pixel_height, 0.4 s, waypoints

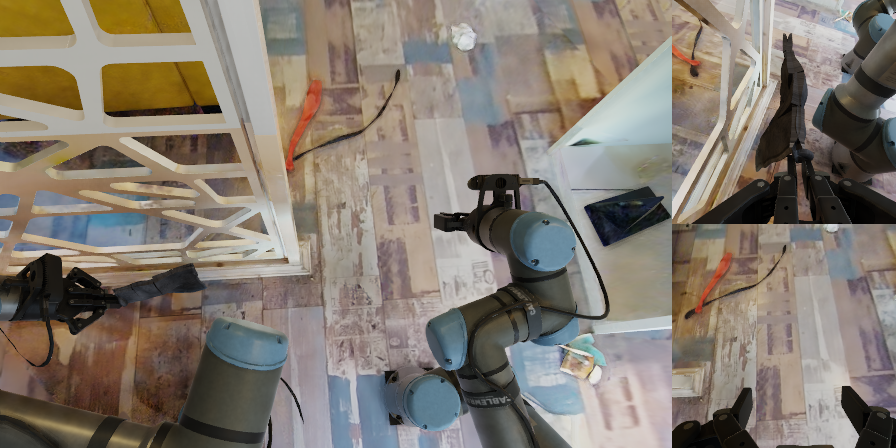R 298 794 288, -1 89 46, 100 -1 4, 88. L -410 855 117, 62 78 8, 34 -17 -93, 10. Camera 1144, 4 95 32, 100 -4 0

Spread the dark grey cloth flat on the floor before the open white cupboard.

L120309286479500490490
